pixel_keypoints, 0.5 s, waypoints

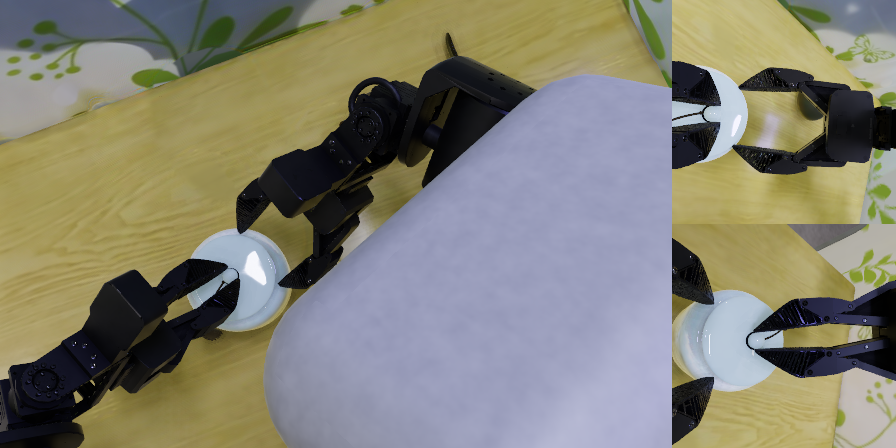R -87 38 782, -56 54 62, -61 -78 13, 72. L -123 60 743, 52 -37 77, 68 73 -11, 15. Camera 879, 0 -16 -99

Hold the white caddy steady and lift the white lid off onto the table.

R483463503450594503405506502 L308703456397626463385606461
